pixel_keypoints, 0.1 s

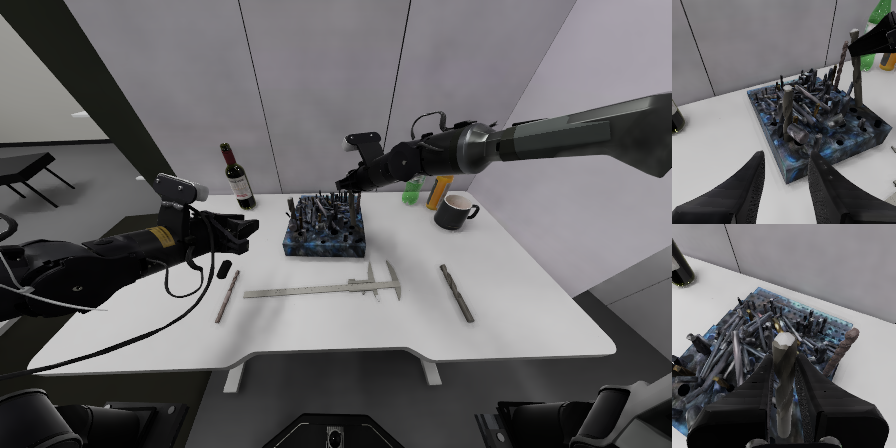R 40 -107 502, -40 -1 91, 88 -29 38, 16. L -180 -2 374, 38 -24 89, 91 29 -31, 32. Camera 456, 0 -73 -68

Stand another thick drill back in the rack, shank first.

R537417495506430497513427486 L342528500421505498400492502
